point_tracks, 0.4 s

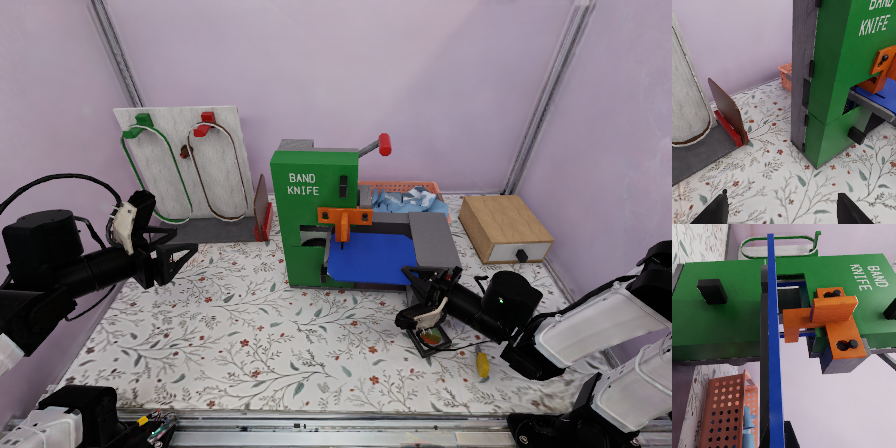R 142 96 638, -75 -42 51, 0 -77 -64, 5. L -283 32 583, 60 -30 75, 79 40 -47, 67. Camera 647, -1 -77 -64
0: (465.0, 305.8, 0.577)
1: (406.5, 276.6, 0.646)
2: (408.3, 268.2, 0.630)
10: (105.9, 267.6, 0.493)
11: (194.4, 251.9, 0.562)
12: (167.7, 231.6, 0.603)

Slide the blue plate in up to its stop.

0: (465.3, 306.7, 0.576)
1: (406.1, 281.3, 0.653)
2: (409.2, 265.7, 0.623)
10: (105.8, 267.6, 0.493)
11: (194.3, 251.8, 0.562)
12: (167.8, 231.7, 0.603)
